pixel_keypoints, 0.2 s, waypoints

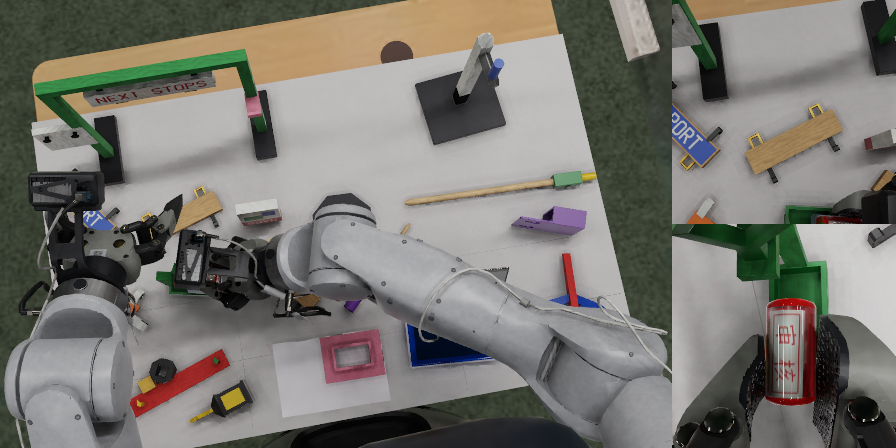R -176 74 1130, -76 17 62, 6 -94 33, 20. L -243 -28 946, 0 -71 71, 100 -3 -3, 121. Camera 1186, 0 -17 -99

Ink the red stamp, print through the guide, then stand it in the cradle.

R425562497361590500362568494
